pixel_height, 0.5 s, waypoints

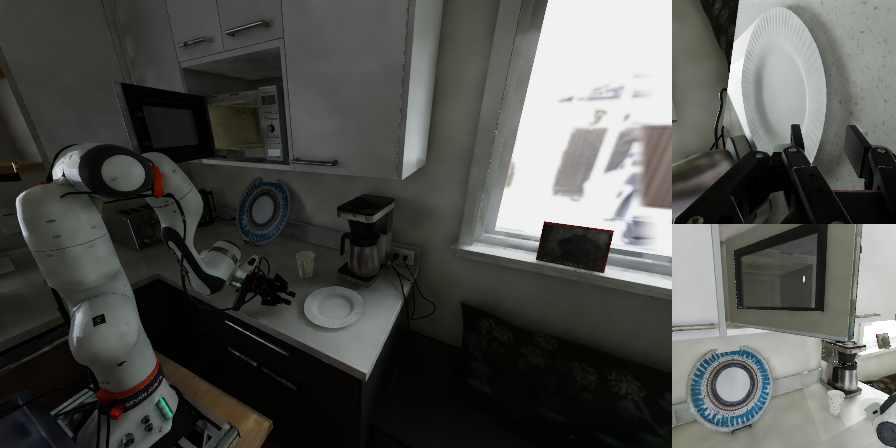R -181 592 762, 87 48 -2, -49 87 0, 37. Camera 648, -1 36 93, 100 2 0

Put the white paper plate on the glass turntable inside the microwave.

R293298051502500495499
